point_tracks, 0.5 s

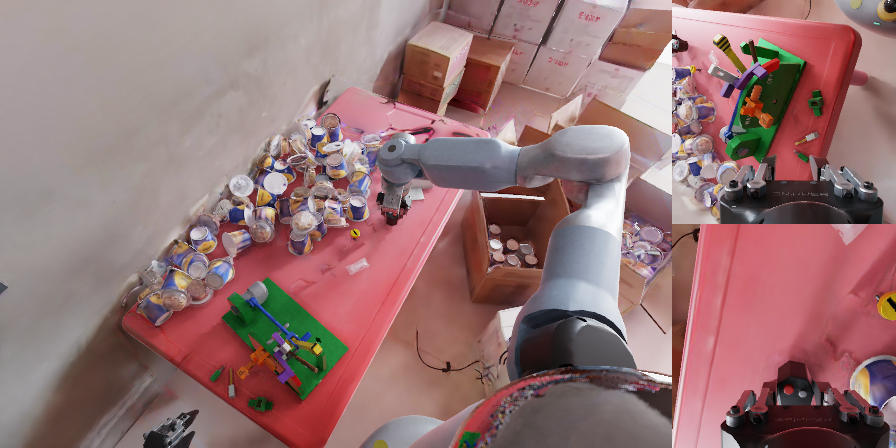R 163 -21 1111, 8 40 91, -97 -19 17, 38. L -239 334 634, 16 -3 99, -19 98 6, 38. Camera 906, 0 -60 -80
0: (394.4, 197.8, 1.002)
1: (401.8, 218.6, 1.107)
2: (382.1, 214.9, 1.116)
10: (145.1, 473.1, 0.515)
11: (189.7, 440.8, 0.635)
12: (195.5, 408.0, 0.632)

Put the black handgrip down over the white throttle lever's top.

0: (393.4, 196.0, 0.981)
1: (393.0, 217.9, 1.087)
2: (386.1, 216.5, 1.090)
10: (142.5, 456.1, 0.521)
11: (191.2, 428.9, 0.639)
12: (195.1, 395.4, 0.637)
